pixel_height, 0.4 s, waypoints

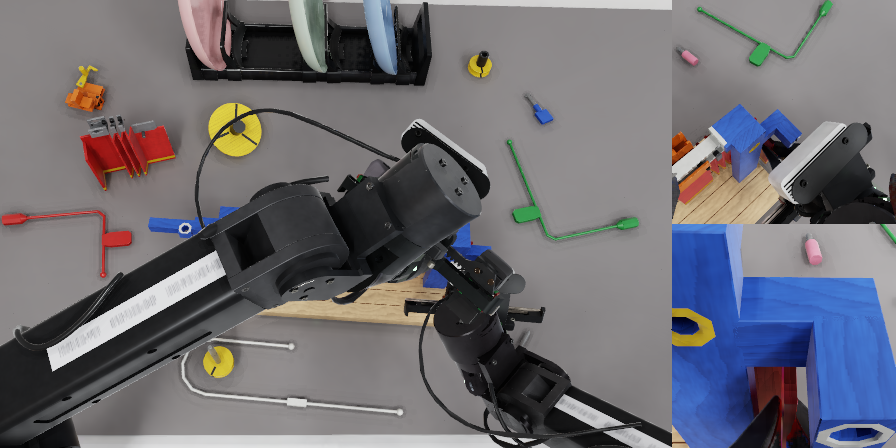R 207 763 282, 5 54 84, 100 0 -6, 4. L 132 530 234, 57 72 39, 67 -13 -73, 85. Camera 853, 4 91 42, 100 -4 0

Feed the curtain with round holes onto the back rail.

R465274092500501500515 L449236323500500500501
